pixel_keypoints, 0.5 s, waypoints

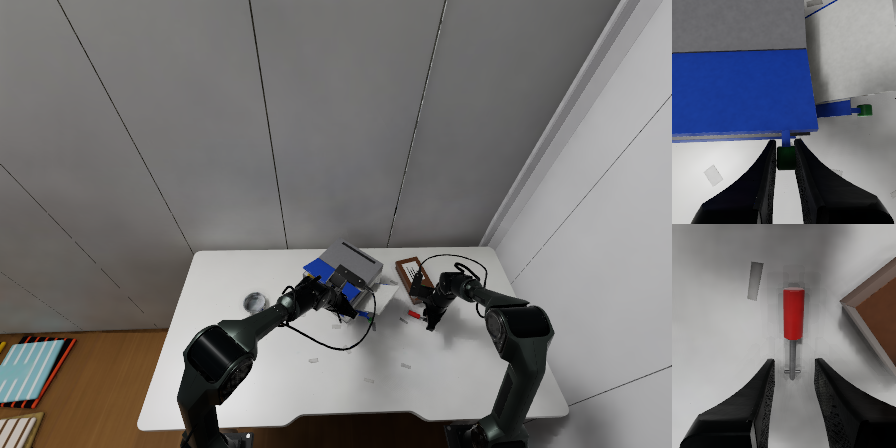R 302 300 1008, -10 63 77, 39 -68 62, 30. L 12 228 913, 29 30 91, 78 47 -41, 13. Camera 985, 2 -67 -74

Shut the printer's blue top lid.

R604611500589643503592628497 L490620532505625531501620525
